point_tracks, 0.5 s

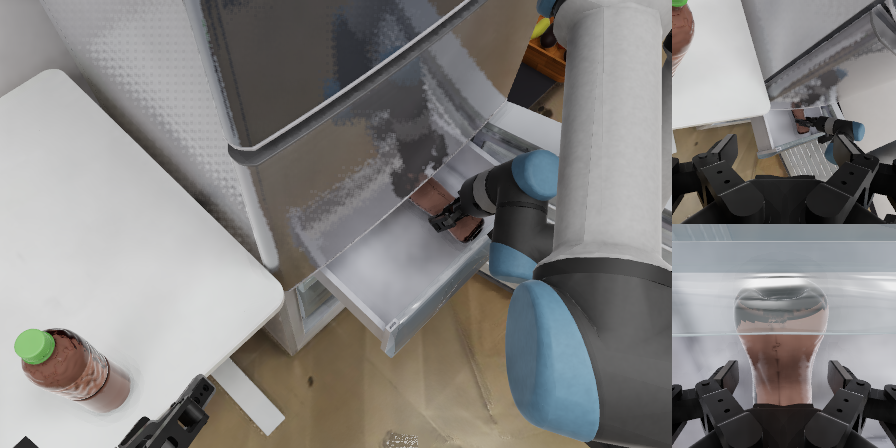R 218 -31 1116, -29 15 95, -72 62 -32, 79. L -147 167 522, 26 -40 88, 69 -56 -47, 85. Camera 757, 0 -46 -89
0: (481.4, 196.0, 1.002)
1: (465.3, 192.7, 1.131)
2: (431.7, 223.8, 1.100)
10: (89.5, 521.7, 0.417)
11: (207.8, 383.3, 0.498)
12: (143.5, 431.0, 0.547)

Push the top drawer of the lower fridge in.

0: (538.6, 197.4, 0.898)
1: (505.4, 199.3, 1.021)
2: (484.1, 219.8, 1.002)
10: (89.8, 522.0, 0.417)
11: (208.0, 383.6, 0.498)
12: (143.6, 431.3, 0.547)
